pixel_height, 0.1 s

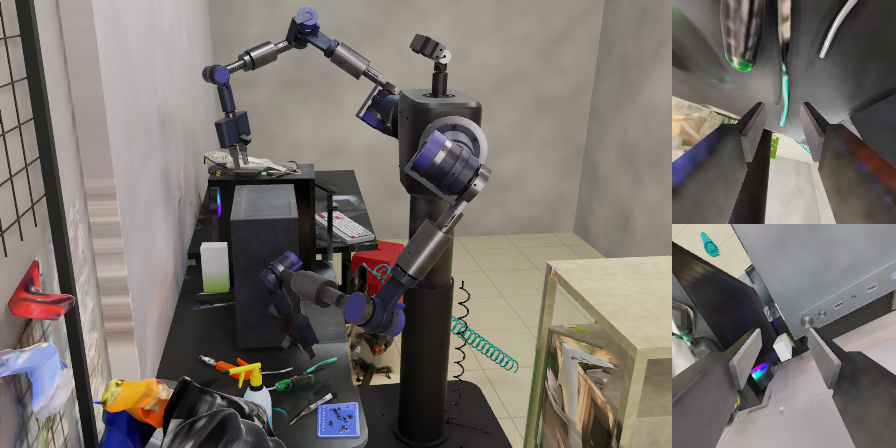R -329 556 2137, 17 99 2, -40 8 -91, 44. L -87 1014 1653, 30 91 29, -68 0 74, 32. Camera 1091, 0 34 94, 100 0 0

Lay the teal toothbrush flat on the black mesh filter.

R242164534500500500501 L307352077501500500499
